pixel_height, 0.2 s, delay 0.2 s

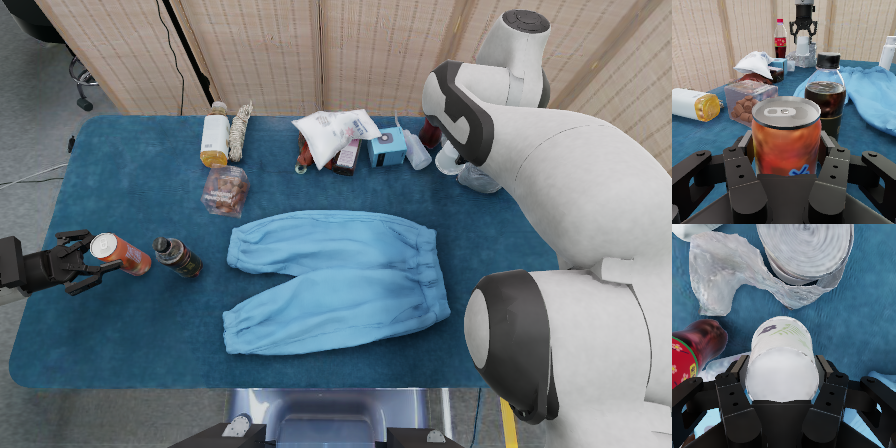R 283 708 476, 0 100 -1, 16 -1 -99, 58. L -472 730 231, 88 24 40, 41 0 -91, 53. Camera 847, 0 93 37, 100 0 0

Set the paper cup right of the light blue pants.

R475187134500500500499 L107252119500500500525
